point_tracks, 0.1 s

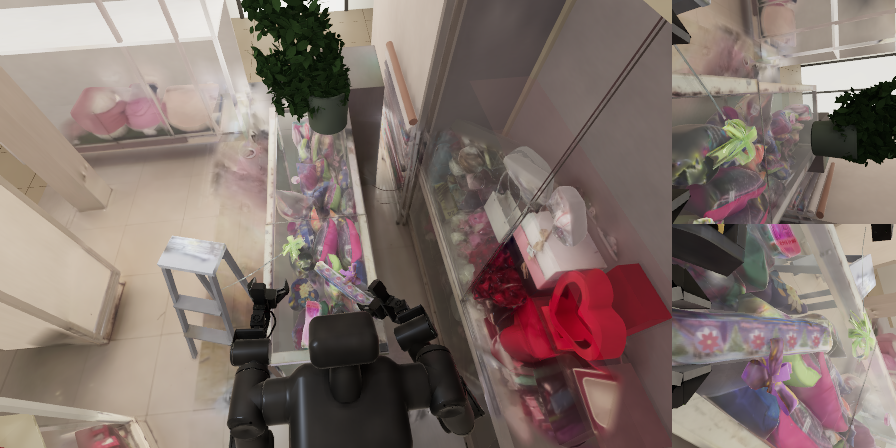R 107 287 1332, -57 -5 82, 64 -65 41, 49. L -244 201 1317, 6 -66 75, 100 4 -4, 107. Camera 1312, -3 -54 -84
0: (385.7, 307.0, 1.234)
1: (358.4, 306.1, 1.318)
2: (369.5, 292.8, 1.346)
10: (264.6, 303.7, 1.226)
11: (288.0, 278.1, 1.314)
12: (254.6, 276.5, 1.319)

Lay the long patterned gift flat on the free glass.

0: (386.0, 303.8, 1.213)
1: (361.6, 298.4, 1.305)
2: (365.9, 293.2, 1.316)
